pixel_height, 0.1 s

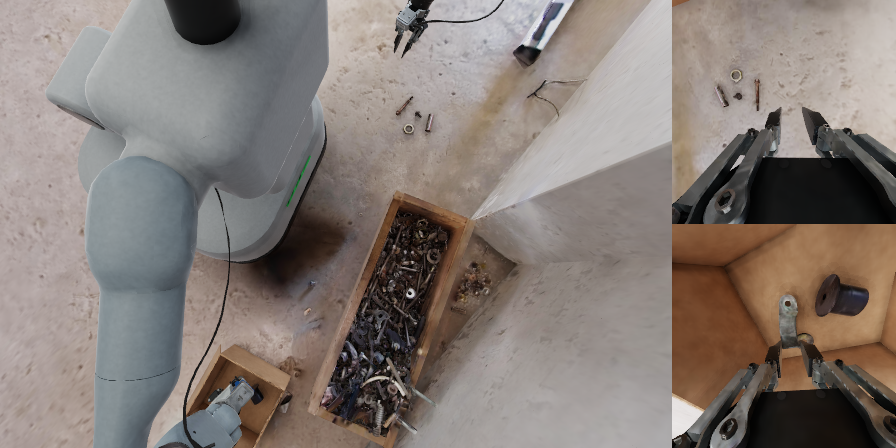R -327 1075 -353, -24 97 -9, 71 11 -70, 27. L 203 979 708, -24 90 -36, -77 5 63, 29. Camera 1121, 0 99 15, 100 0 0

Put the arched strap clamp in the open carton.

R227396043500499501483 L399052142500500500501
